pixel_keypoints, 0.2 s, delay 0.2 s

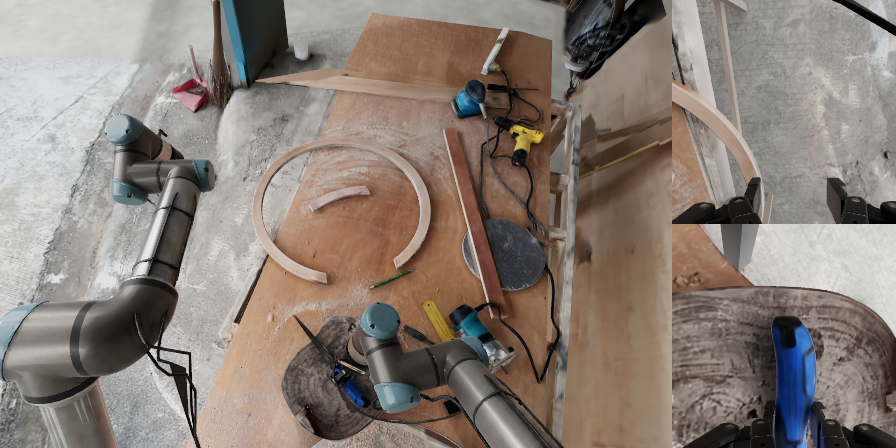R 26 390 1018, -21 65 73, -76 36 -54, 32. L -414 -131 1183, 19 25 95, -92 -29 26, 57. Camera 1151, 0 -54 -84

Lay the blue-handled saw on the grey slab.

R522701500521717506498743493 L337410500348429501372440499
